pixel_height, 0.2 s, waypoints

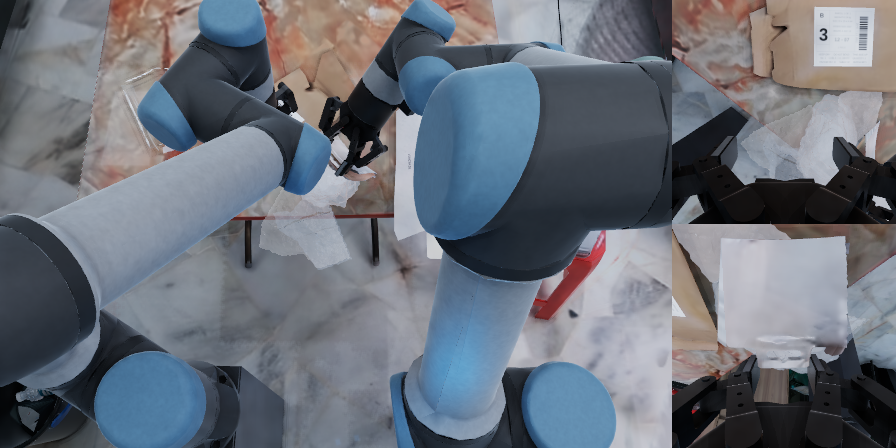R -1 841 464, -50 78 -37, 66 6 -75, 42. L -123 783 460, -1 100 0, 76 1 65, 85. Camera 960, 0 93 37, 100 0 0

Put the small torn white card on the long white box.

R344154149512488493460 L264144175
